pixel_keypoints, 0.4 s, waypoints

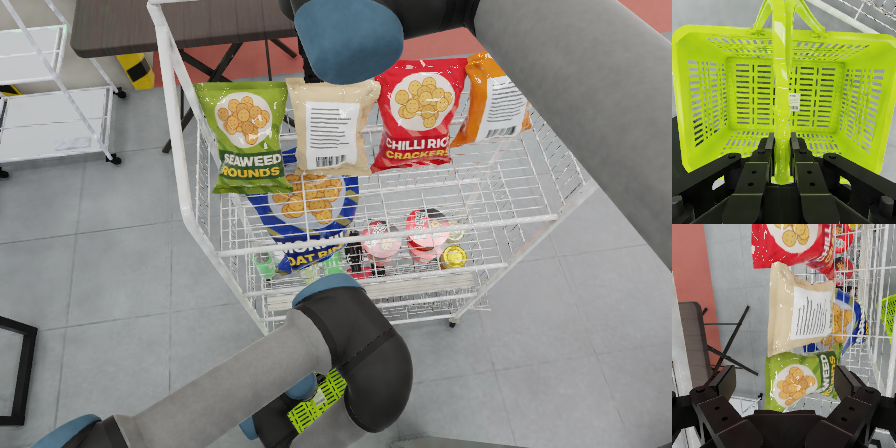R -34 -247 592, -4 10 99, 8 99 -9, 85. L -86 469 1216, -1 43 90, 84 -48 24, 11. Camera 1651, 1 -42 -91

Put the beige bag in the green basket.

R473152500473179500478288500 L459729359466733371459739374
